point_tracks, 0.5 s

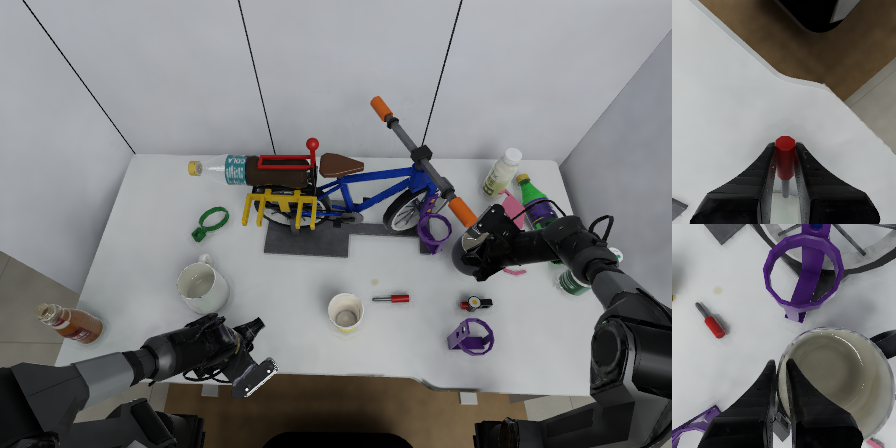R 278 69 799, -45 20 87, 66 -58 48, 8. L -197 254 770, -5 37 93, -76 59 -27, 15. Camera 850, -1 -49 -87
0: (519.0, 248.6, 0.694)
1: (465.9, 261.3, 0.792)
2: (472.5, 252.9, 0.805)
10: (224.7, 345.7, 0.659)
11: (230.7, 356.2, 0.765)
12: (245.4, 344.3, 0.775)

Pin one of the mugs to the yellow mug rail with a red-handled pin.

0: (537.5, 221.5, 0.649)
1: (482.9, 224.0, 0.758)
2: (489.0, 217.4, 0.763)
10: (221.7, 331.7, 0.650)
11: (237.2, 344.3, 0.757)
12: (242.8, 334.9, 0.764)
